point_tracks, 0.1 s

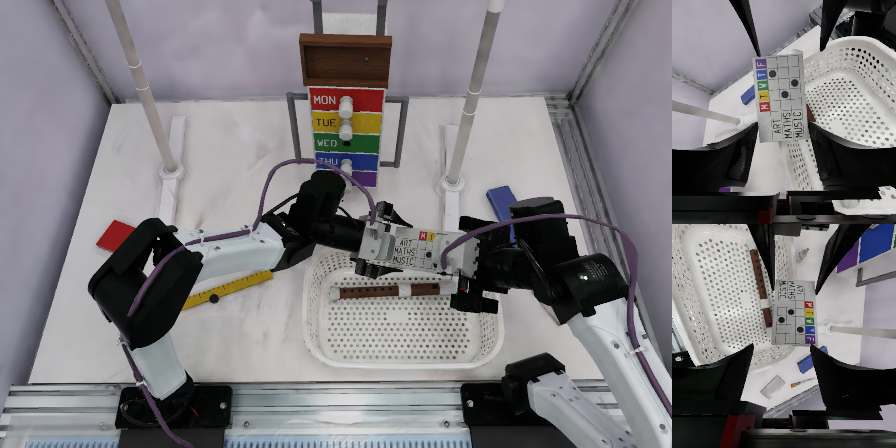R 214 71 834, -57 2 82, 13 -99 11, 89. L 119 41 898, 96 22 16, -22 97 -6, 77. Camera 944, -2 -51 -86
0: (527.7, 271.2, 0.735)
1: (460.8, 299.4, 0.828)
2: (467.5, 234.6, 0.840)
10: (338.0, 232.3, 0.879)
11: (396.5, 273.4, 0.896)
12: (407.8, 220.9, 0.901)

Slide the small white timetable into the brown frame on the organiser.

0: (523.6, 262.3, 0.735)
1: (457.0, 288.1, 0.831)
2: (466.4, 223.3, 0.839)
10: (338.7, 232.6, 0.879)
11: (399.7, 262.9, 0.895)
12: (406.4, 232.4, 0.898)
